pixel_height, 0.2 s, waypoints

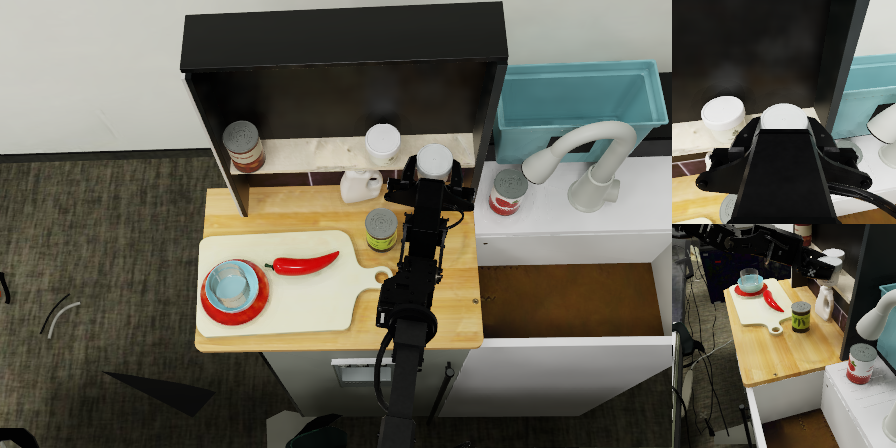R 65 760 385, 16 35 92, 99 0 -17, 43. Camera 937, -6 92 39, 100 7 0

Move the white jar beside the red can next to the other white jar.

R437160172501500500457
